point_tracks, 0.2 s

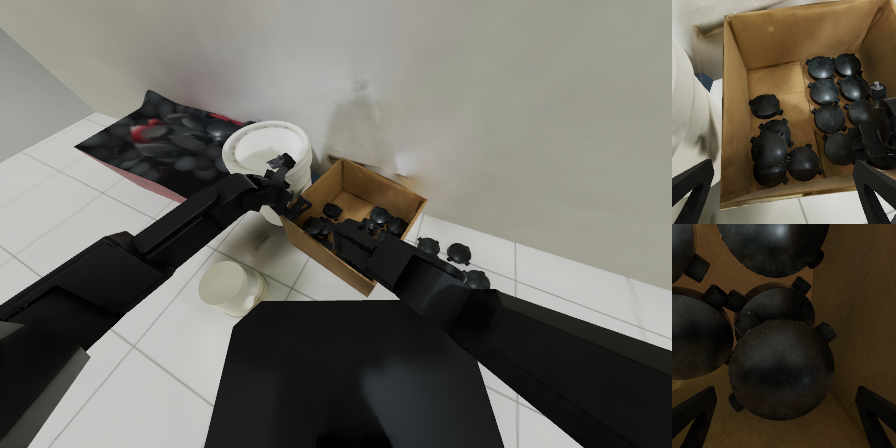R 90 144 689, 20 75 64, 74 31 -59, 99. L -112 -82 544, 51 -8 86, 70 62 -36, 99. Base. Camera 797, -1 -51 -86
0: (356.3, 240.9, 0.612)
1: (347.9, 256.6, 0.724)
2: (374.4, 270.9, 0.653)
10: (262.2, 193.4, 0.442)
11: (310.7, 207.8, 0.523)
12: (284.9, 184.7, 0.566)
base: (0.000, 0.000, 0.000)

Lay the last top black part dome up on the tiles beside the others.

0: (356.2, 240.8, 0.613)
1: (347.3, 256.7, 0.724)
2: (374.1, 271.1, 0.654)
10: (262.2, 193.3, 0.442)
11: (310.8, 207.9, 0.523)
12: (284.7, 184.5, 0.566)
